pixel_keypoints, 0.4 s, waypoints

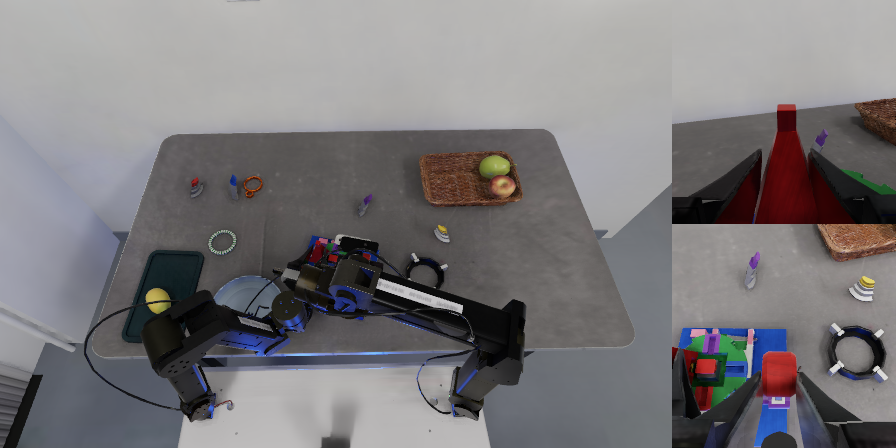R 57 83 794, 21 -25 95, 96 21 -16, 20. L -42 65 918, 27 -82 50, 96 21 -17, 28. Camera 986, -3 -53 -85

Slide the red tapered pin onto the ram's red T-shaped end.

R518594500523558498532561502 L467607496490542496474536495
